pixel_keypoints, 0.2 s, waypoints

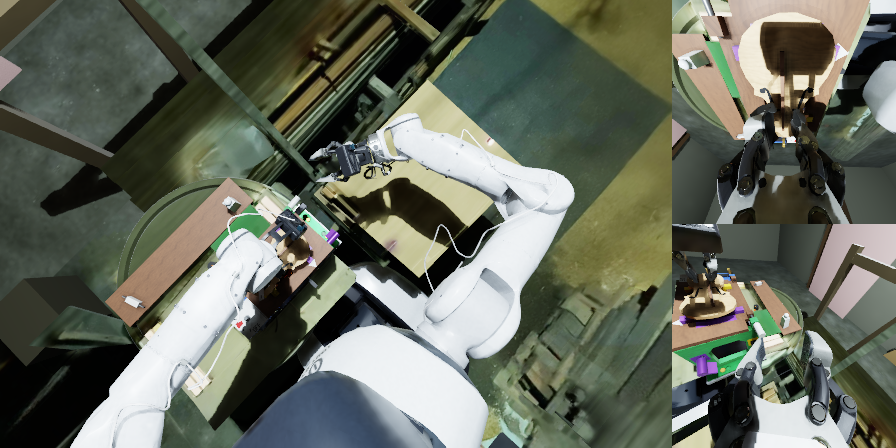R -52 -138 858, -94 30 14, -31 -95 -8, 50. L -160 94 848, -1 11 99, 74 67 -7, 19. Camera 1132, 0 -10 -99

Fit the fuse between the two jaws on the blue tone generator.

R524397500484437500476402501 L416561463438570468418546468
